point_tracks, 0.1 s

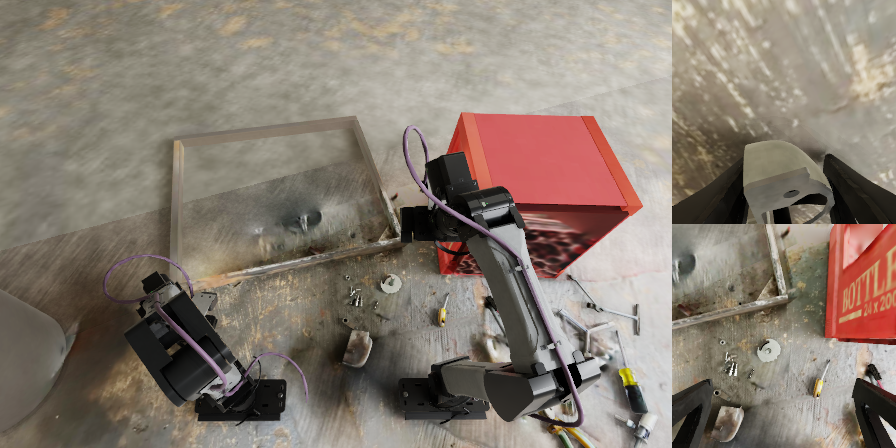R 195 8 749, -1 11 99, 100 -1 1, 90. L -340 288 902, -1 57 82, 99 10 -6, 45. Camera 929, 2 -56 -83
0: (447.5, 221.3, 0.629)
1: (402.9, 228.1, 0.748)
2: (455.1, 227.8, 0.749)
10: (185.2, 322.0, 0.803)
11: (213.8, 339.8, 0.900)
12: (188.7, 336.6, 0.904)

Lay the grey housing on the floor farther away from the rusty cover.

10: (184.1, 320.8, 0.798)
11: (216.2, 339.2, 0.895)
12: (184.5, 335.3, 0.899)
